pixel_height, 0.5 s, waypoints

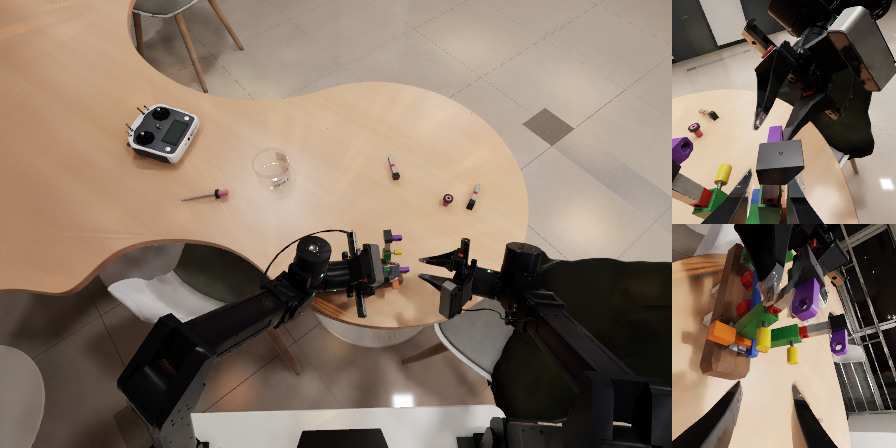R 186 750 297, -87 31 37, -2 -79 62, 33. L 109 733 286, 95 25 17, 12 21 -97, 23. Camera 877, -1 88 48, 100 1 0

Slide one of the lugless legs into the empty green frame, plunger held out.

R436240089432566501501 L379271152500500499501
